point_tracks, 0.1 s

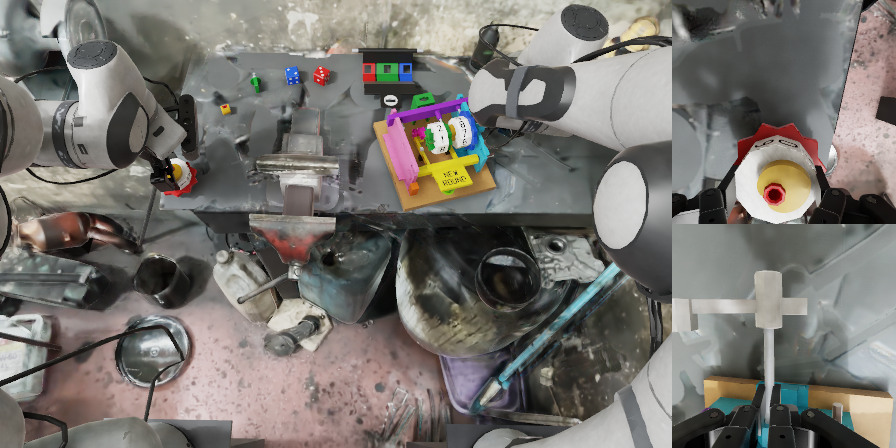R 334 -215 1003, -4 20 98, 26 95 -18, 8. L -338 -105 984, 1 39 92, 16 91 -39, 63. Camera 922, 1 -39 -92
0: (516.7, 96.5, 0.885)
1: (491.3, 116.7, 1.005)
2: (495.5, 128.8, 1.000)
10: (152.1, 142.0, 0.874)
11: (174.0, 191.2, 0.968)
12: (173.1, 156.7, 1.000)

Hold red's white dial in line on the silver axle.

0: (516.7, 96.7, 0.885)
1: (492.0, 118.6, 1.005)
2: (495.0, 127.2, 1.001)
10: (156.2, 141.3, 0.886)
11: (175.6, 181.1, 0.989)
12: (175.1, 163.6, 1.005)
